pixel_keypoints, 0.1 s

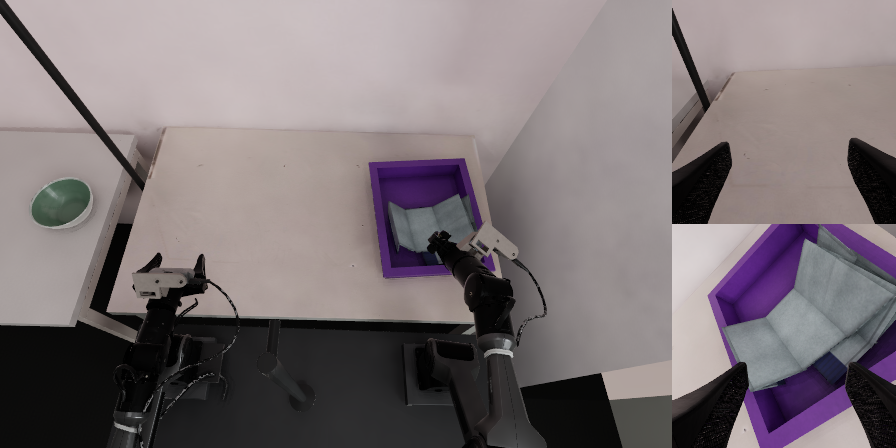R 250 52 855, -3 -30 95, 78 59 21, 72. L -350 85 846, 1 -71 70, 100 2 1, 94. Camera 936, 2 -46 -89

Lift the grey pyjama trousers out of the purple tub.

R630543498597499501619539501
